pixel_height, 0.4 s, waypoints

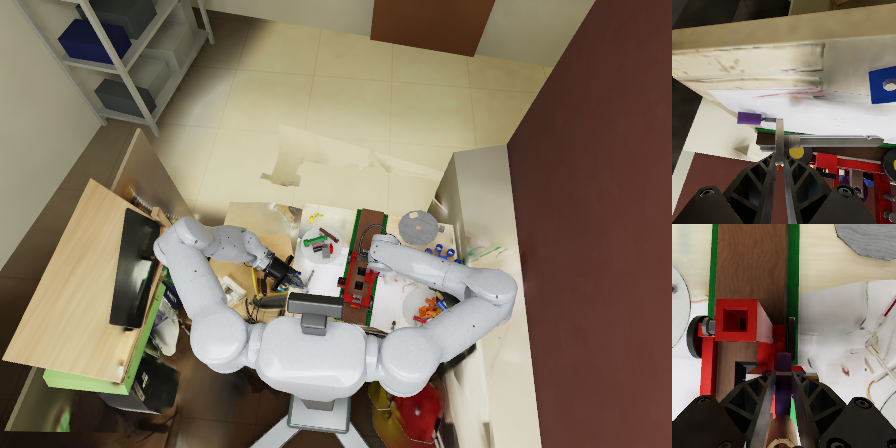R 167 1256 528, 6 96 27, 98 0 -21, 11. L -88 1295 456, 75 53 -39, 35 17 92, 5. Camera 1355, 2 88 48, 100 -2 0

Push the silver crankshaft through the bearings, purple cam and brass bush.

R377263099500500500489 L322277096472465475495
